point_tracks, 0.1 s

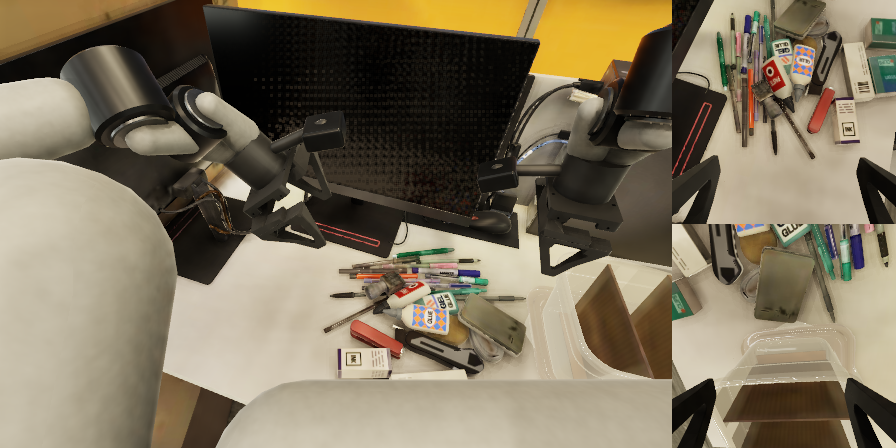R 278 29 434, 2 76 65, 39 -61 69, 80. L -21 -11 442, 64 56 52, -6 71 -70, 89. Base. Camera 538, 0 -69 -72
0: (593.5, 166.3, 0.355)
1: (551.5, 273.5, 0.399)
2: (547.1, 222.9, 0.468)
10: (250.2, 154.7, 0.379)
11: (315.8, 246.8, 0.404)
12: (323.5, 189.1, 0.480)
base: (0.000, 0.000, 0.000)

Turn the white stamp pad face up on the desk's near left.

0: (572.2, 171.2, 0.375)
1: (533.6, 272.8, 0.418)
2: (535.7, 226.0, 0.486)
10: (250.2, 154.7, 0.379)
11: (316.0, 246.6, 0.403)
12: (323.5, 188.9, 0.480)
